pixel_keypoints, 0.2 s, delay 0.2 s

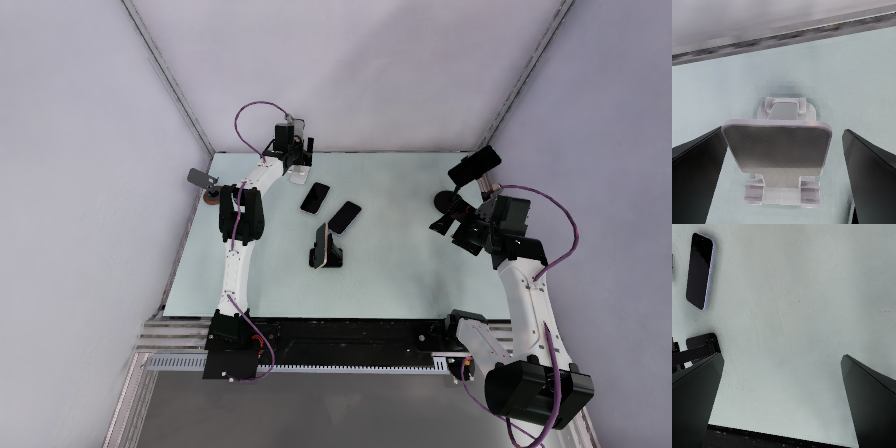R 309 25 761, -21 -25 95, 83 47 30, 86. L -145 -267 1056, 16 -43 89, 98 17 -10, 86. Camera 856, -2 -51 -86

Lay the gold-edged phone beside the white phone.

R637534500 L454407497477400496449394497
